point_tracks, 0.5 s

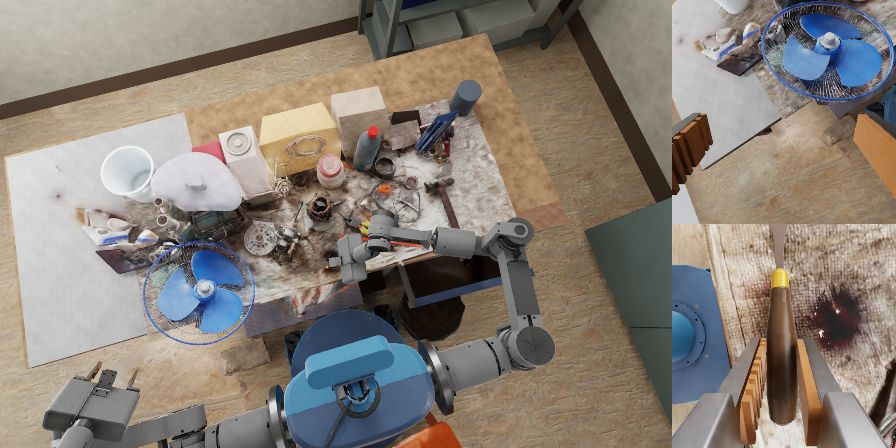R 9 132 1300, -35 26 90, -12 -96 23, 14. L -478 322 878, -13 -33 94, 92 31 23, 68. Camera 1348, 0 -24 -97
0: (353.3, 258.1, 1.191)
1: (339.5, 270.2, 1.296)
2: (338.2, 259.9, 1.303)
10: (91.7, 414.3, 0.766)
11: (137.0, 376.6, 0.889)
12: (94.6, 367.3, 0.868)

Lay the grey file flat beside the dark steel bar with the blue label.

0: (372.7, 247.3, 1.197)
1: (358.0, 261.0, 1.300)
2: (355.9, 255.2, 1.304)
10: (91.8, 414.3, 0.766)
11: (137.0, 376.6, 0.889)
12: (94.6, 367.3, 0.868)
